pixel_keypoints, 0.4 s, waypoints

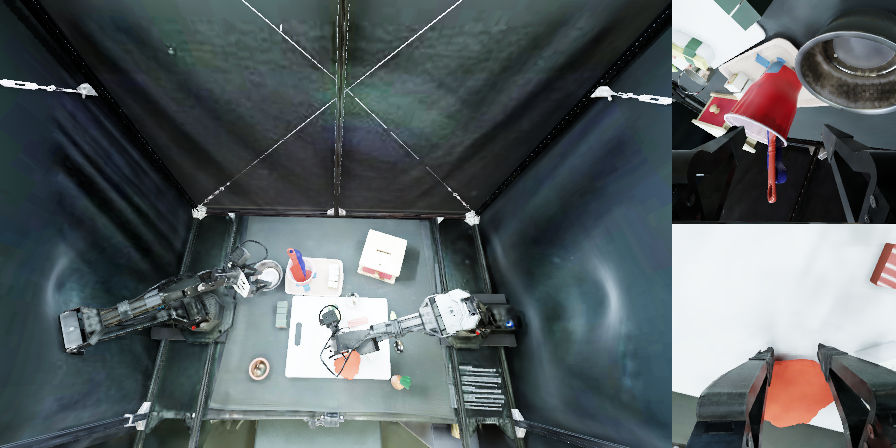R 23 437 1017, 1 44 90, 90 -39 18, 33. L -250 189 1008, 70 6 71, -62 -43 65, 62. Camera 1127, 2 -44 -90

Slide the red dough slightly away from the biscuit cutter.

R508687492501693493512685491
